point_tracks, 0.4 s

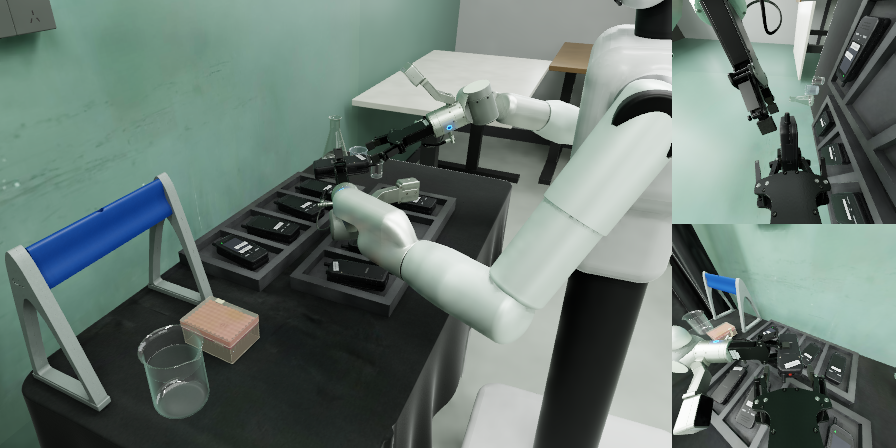R 85 -162 1155, -91 39 13, -9 -50 86, 69. L 7 -124 1161, -9 -49 87, 10 86 50, 27. Camera 650, 0 -87 -50
0: (424.5, 128.9, 1.138)
1: (377.3, 159.2, 1.116)
2: (371.2, 144.0, 1.193)
10: (345.0, 191.9, 1.057)
11: (340.2, 178.0, 1.173)
12: (338.1, 158.8, 1.149)

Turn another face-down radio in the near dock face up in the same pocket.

0: (424.5, 128.9, 1.138)
1: (377.4, 159.3, 1.115)
2: (371.2, 143.9, 1.194)
10: (344.8, 192.4, 1.058)
11: (345.4, 172.4, 1.167)
12: (332.8, 165.3, 1.156)
